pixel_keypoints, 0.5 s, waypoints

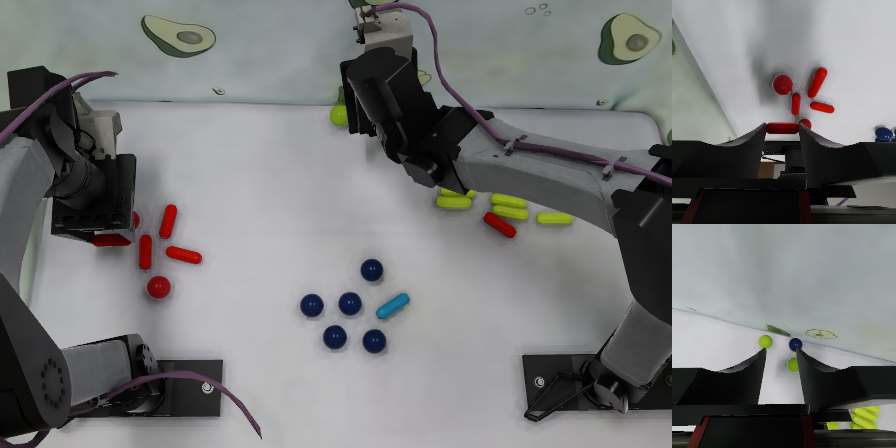R 50 -183 821, -19 -62 76, 97 -22 7, 48. L -305 11 784, 1 23 97, 100 -5 0, 51. Camera 819, 0 -33 -94

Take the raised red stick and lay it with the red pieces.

R552374558521312555569296537 L233495579280536563259539563
